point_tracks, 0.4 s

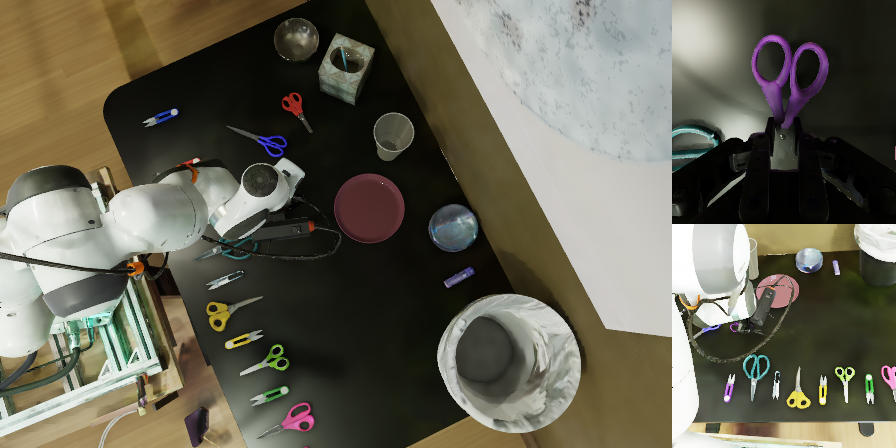R -143 -41 1382, 1 13 99, 99 -12 0, 22. Camera 1414, -1 -13 -99
0: (275.1, 199.9, 1.263)
1: (273.0, 209.1, 1.382)
2: (289.0, 207.1, 1.382)

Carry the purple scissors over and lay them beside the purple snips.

0: (215.4, 191.1, 1.250)
1: (223.1, 198.1, 1.370)
2: (229.7, 201.9, 1.368)
